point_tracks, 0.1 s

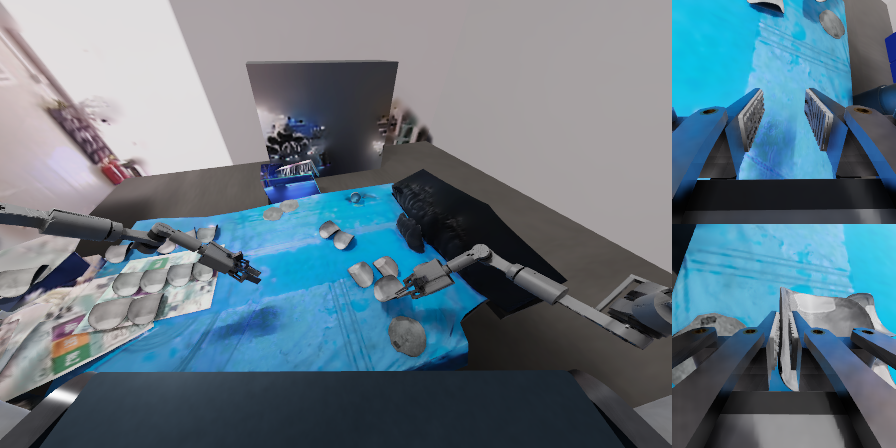R 259 284 758, -66 60 45, -30 -76 58, 8. L -304 201 718, 67 57 47, 35 31 -88, 37. Base. Camera 869, 0 -73 -68
0: (426.4, 280.6, 0.704)
1: (402.1, 297.9, 0.750)
2: (398.6, 291.1, 0.766)
10: (226.6, 261.6, 0.661)
11: (256.1, 281.0, 0.693)
12: (256.5, 272.6, 0.743)
base: (0.000, 0.000, 0.000)

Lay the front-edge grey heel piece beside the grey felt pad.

0: (427.8, 280.7, 0.705)
1: (403.0, 297.0, 0.753)
2: (400.5, 292.2, 0.765)
10: (226.6, 261.6, 0.661)
11: (256.1, 281.1, 0.692)
12: (256.5, 272.4, 0.744)
